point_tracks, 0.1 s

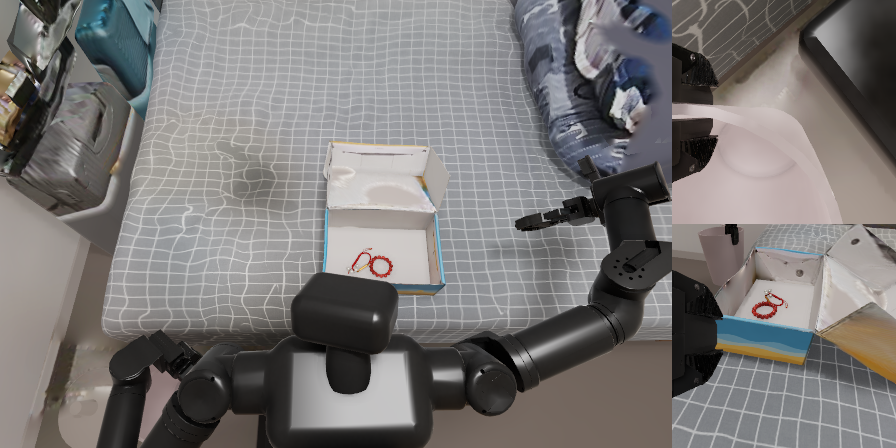R 504 4 1041, -72 25 64, 69 16 71, 0. L -424 433 1147, -3 51 86, -62 66 -42, 12. Camera 1757, 2 -42 -91
0: (571.1, 213.6, 0.964)
1: (520.4, 224.9, 1.034)
2: (522.9, 226.1, 1.048)
10: (181.5, 360.8, 1.044)
11: (189.9, 373.4, 1.140)
12: (198.2, 364.6, 1.154)

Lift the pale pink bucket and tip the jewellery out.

0: (571.0, 213.6, 0.964)
1: (520.3, 224.8, 1.034)
2: (522.9, 226.0, 1.048)
10: (187.6, 363.7, 1.107)
11: (194.7, 374.8, 1.204)
12: (199.7, 369.6, 1.213)
